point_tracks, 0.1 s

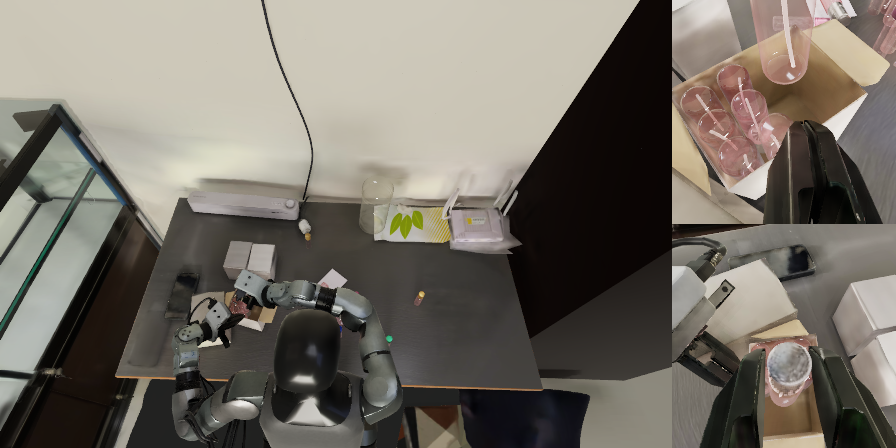R -254 191 973, -78 10 62, 32 -78 53, 22. L -277 272 1036, 66 -14 74, 62 67 -42, 0. Camera 1103, 1 -56 -83
0: (272.7, 294.9, 0.899)
1: (239.8, 300.6, 0.962)
2: (246.9, 286.9, 0.984)
10: (202.7, 332.4, 0.947)
11: (242.8, 319.8, 1.031)
12: (239.4, 314.5, 1.040)

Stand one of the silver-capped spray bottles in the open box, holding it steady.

0: (273.5, 296.4, 0.909)
1: (241.6, 300.5, 0.974)
2: (246.9, 290.3, 0.991)
10: (202.5, 333.4, 0.948)
11: (242.5, 321.3, 1.034)
12: (239.0, 316.0, 1.042)
